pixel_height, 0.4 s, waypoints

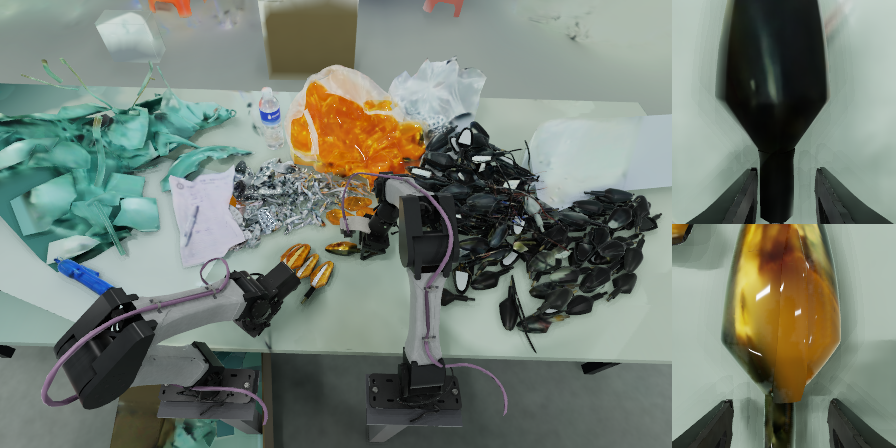R 94 881 529, -34 93 -16, 0 17 99, 48. L -169 867 330, -12 96 26, 59 -14 80, 29. Camera 901, 2 82 57, 100 -2 0

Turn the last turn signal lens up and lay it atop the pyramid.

R364249020500500500499 L258309068500502502502
